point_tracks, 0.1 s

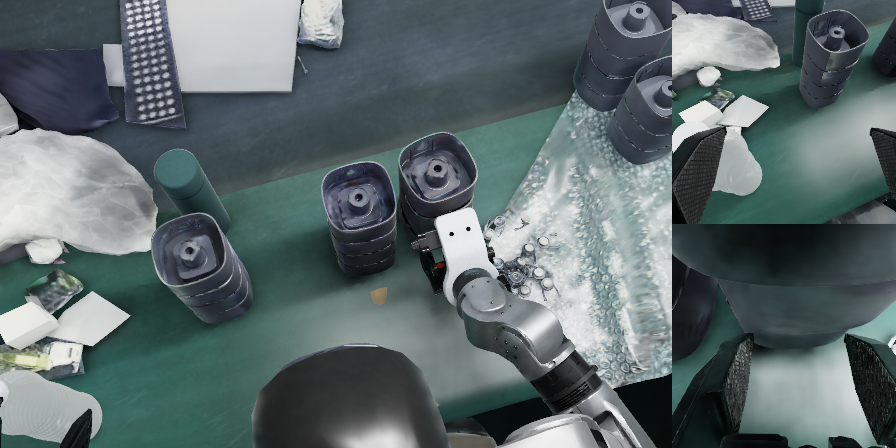R 141 24 938, -16 -45 88, 96 -29 2, 50. L -268 169 654, 15 -54 82, 99 9 -12, 82. Camera 919, -8 -37 -93
0: (474.9, 292.6, 0.832)
1: (418.7, 250.9, 0.937)
2: (470.2, 234.9, 0.938)
10: (-36.5, 529.7, 0.555)
11: (93.6, 418.2, 0.648)
12: (-12.4, 404.4, 0.661)

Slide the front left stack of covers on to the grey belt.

0: (473.4, 261.2, 0.846)
1: (419.0, 222.6, 0.950)
2: (469.6, 207.8, 0.952)
